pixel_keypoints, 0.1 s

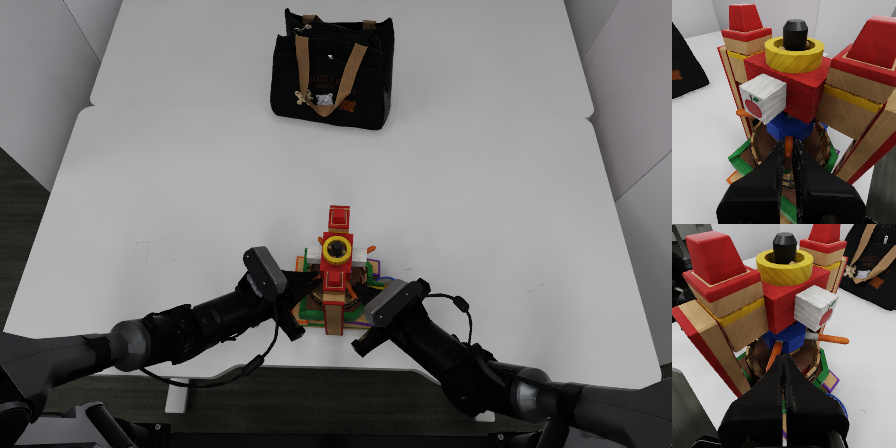R 39 106 723, -61 -41 68, 74 -60 30, 0. L -39 91 738, 76 -25 60, 54 75 -37, 7. Camera 848, 0 -45 -90

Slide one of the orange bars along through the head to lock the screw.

L414620505483588504476573500
